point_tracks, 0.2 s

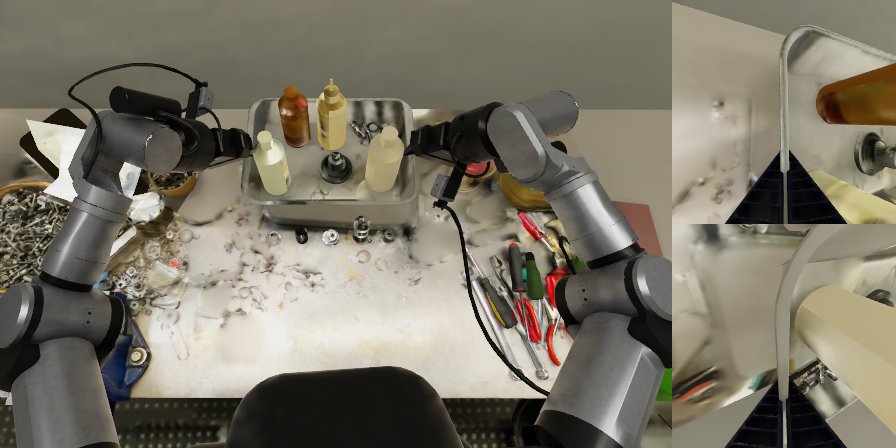R 148 -143 825, -45 8 89, -89 -16 -44, 5. L -172 -145 824, 41 -14 90, 89 -17 -43, 5. Camera 866, 0 -36 -93
0: (449.5, 138.3, 0.718)
1: (413.3, 155.5, 0.831)
2: (403.4, 152.6, 0.820)
10: (211.6, 152.1, 0.716)
11: (257.0, 151.7, 0.819)
12: (247.2, 154.7, 0.830)

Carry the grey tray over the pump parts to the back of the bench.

0: (448.1, 134.0, 0.727)
1: (411.3, 150.0, 0.838)
2: (403.5, 147.7, 0.830)
10: (212.6, 147.9, 0.725)
11: (256.4, 147.0, 0.828)
12: (248.7, 149.4, 0.837)
